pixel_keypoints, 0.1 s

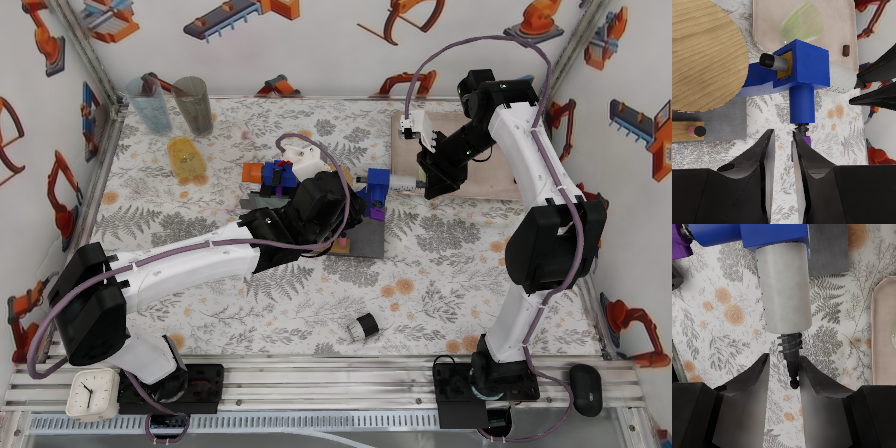R 183 -72 908, -59 41 69, 19 -76 62, 22. L 40 -39 865, 41 -47 79, 79 -25 -56, 14. Camera 954, 2 -49 -87

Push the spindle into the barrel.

R644413483596469493598449488 L482494476514448485501453480
